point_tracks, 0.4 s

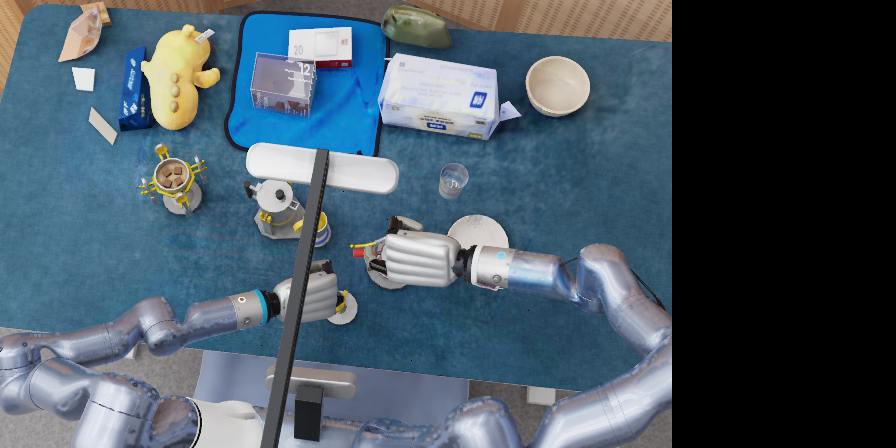R 110 31 1293, -3 -4 100, -99 10 -3, 102, tips -21 68 139, -27 163 136, -27 82 75, -44 82 67, -61 88 57. L -39 117 1481, 4 28 96, 100 -3 -4, 26, tips 31 94 113, 58 122 134, 54 83 87, 90 89 99, 80 91 59. Camera 1505, 0 -32 -95
0: (417.4, 249.7, 1.173)
1: (446.3, 240.0, 1.295)
2: (368.0, 247.9, 1.291)
3: (-0.021, 0.068, 0.139)
4: (-0.027, 0.163, 0.136)
5: (-0.027, 0.082, 0.075)
6: (-0.044, 0.082, 0.067)
7: (-0.061, 0.088, 0.057)
10: (308.8, 274.9, 1.366)
11: (326.8, 289.5, 1.481)
12: (301.0, 290.2, 1.482)
13: (0.031, 0.094, 0.113)
14: (0.058, 0.122, 0.134)
15: (0.054, 0.083, 0.087)
16: (0.090, 0.089, 0.099)
17: (0.080, 0.091, 0.059)

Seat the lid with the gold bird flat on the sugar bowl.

0: (417.3, 249.7, 1.173)
1: (446.9, 240.0, 1.295)
2: (367.2, 247.9, 1.291)
4: (-0.027, 0.162, 0.137)
10: (326.3, 270.8, 1.362)
11: (343.1, 294.6, 1.471)
12: (313.0, 293.8, 1.473)
14: (0.058, 0.122, 0.133)
